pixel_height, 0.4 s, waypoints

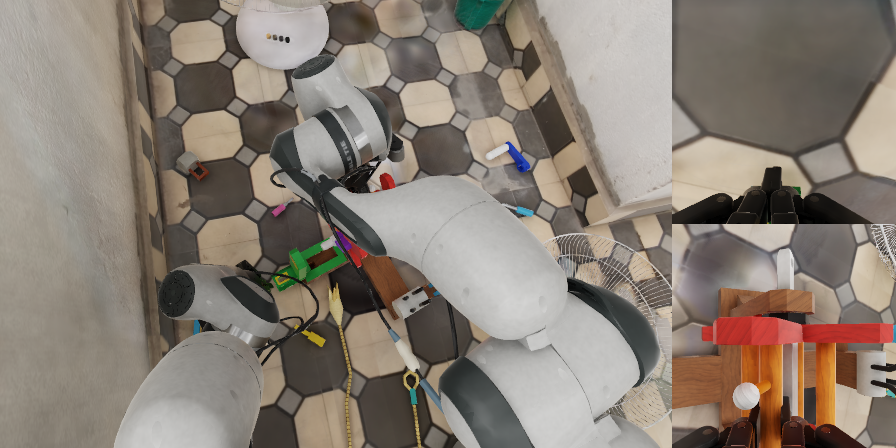R 130 833 291, 35 88 -33, 44 -47 -77, 18. L -79 961 144, 30 94 17, -51 1 86, 3. Camera 1003, 8 95 30, 100 -8 0

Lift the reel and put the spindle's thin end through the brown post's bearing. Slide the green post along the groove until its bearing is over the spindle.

R366210170500500500482 L270286042500500500498
